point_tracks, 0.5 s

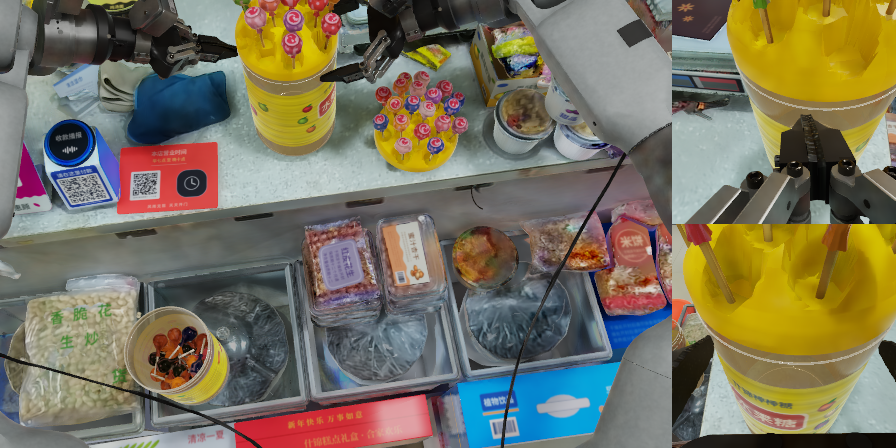R -24 -241 868, -90 20 39, -4 -93 38, 100. L -141 -233 857, 78 -6 62, 34 87 -35, 0. Camera 925, 0 -37 -93
0: (400.7, 19.9, 0.820)
1: (320.1, 85.5, 0.845)
2: (317.3, 13.3, 0.890)
10: (146.4, 41.4, 0.783)
11: (234.4, 57.7, 0.854)
12: (230.2, 46.2, 0.861)

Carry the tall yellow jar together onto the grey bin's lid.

0: (397.9, 19.5, 0.810)
1: (316.4, 86.3, 0.833)
2: (312.6, 12.6, 0.877)
10: (151.5, 41.5, 0.774)
11: (240.7, 59.0, 0.843)
12: (236.7, 47.3, 0.850)
